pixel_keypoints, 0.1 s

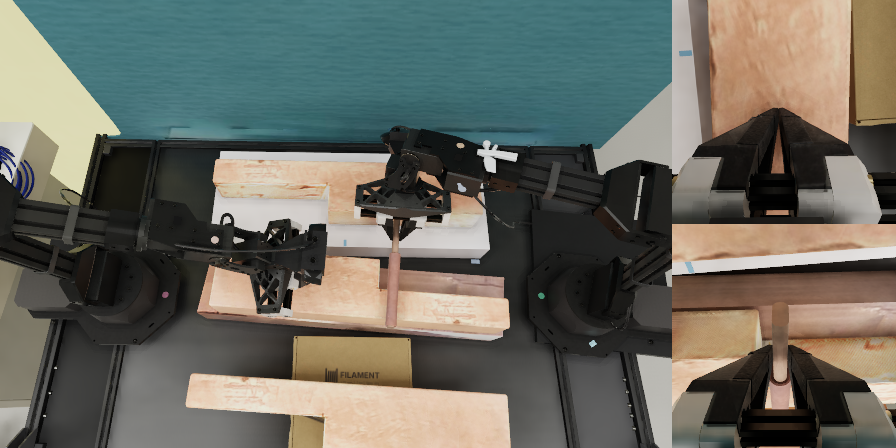R 106 15 782, 1 58 81, 99 8 -6, 10. L -52 96 770, 49 35 80, -7 93 -36, 0. Camera 915, 0 -35 -94

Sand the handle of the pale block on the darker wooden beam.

R599451485581516488592517489 L427556511467594512468577512
